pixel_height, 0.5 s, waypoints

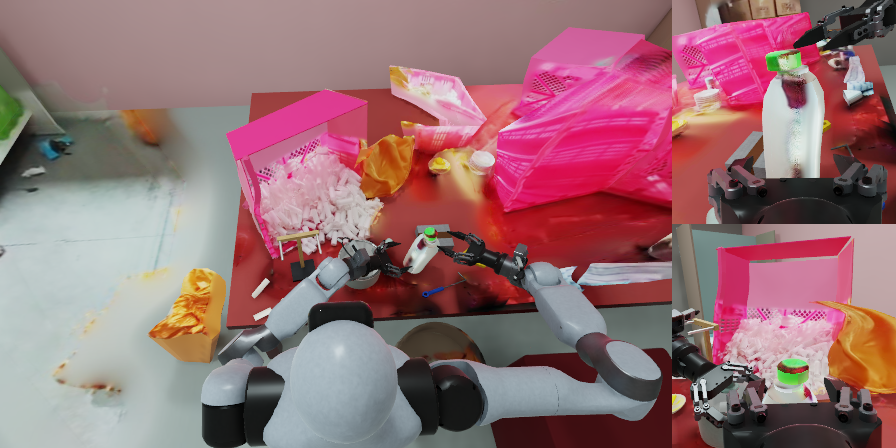R 354 1006 623, -78 21 59, 60 0 80, 68. L 247 1111 626, 86 32 40, 38 11 -92, 90. Camera 1256, 0 83 56, 100 0 0

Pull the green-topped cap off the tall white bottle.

R431234242500500500501 L422252120499502501500
